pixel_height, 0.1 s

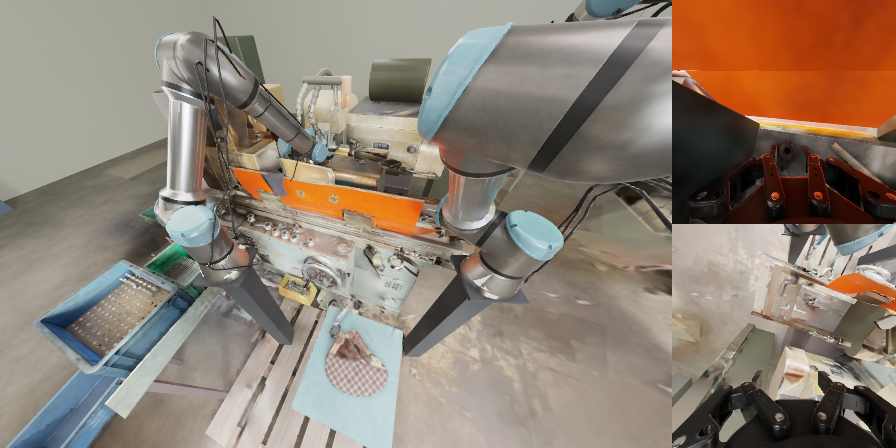R 550 148 671, 4 88 47, -100 1 7, 88. L -129 606 815, 6 93 -35, -96 15 23, 42. Camera 881, -3 71 70, 100 4 0

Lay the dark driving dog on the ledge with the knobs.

L316197272500500500500
